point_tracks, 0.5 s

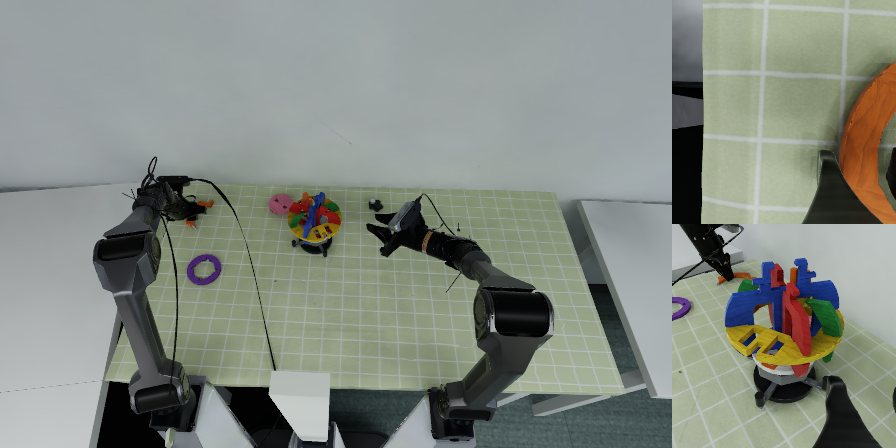R 98 -3 930, -76 -29 58, 60 -67 45, 30. L -436 -25 1121, -3 21 98, 100 0 3, 32. Camera 944, 2 -55 -83
0: (419.1, 238.1, 0.861)
1: (370.1, 229.5, 0.919)
2: (381.2, 216.1, 0.942)
10: (172.7, 205.2, 1.003)
11: (197.6, 215.6, 1.121)
12: (179.7, 215.6, 1.120)

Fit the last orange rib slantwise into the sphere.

0: (419.0, 238.1, 0.861)
1: (370.0, 229.6, 0.919)
2: (381.2, 216.2, 0.942)
10: (172.9, 205.3, 1.003)
11: (192.2, 215.6, 1.121)
12: (185.4, 215.6, 1.120)
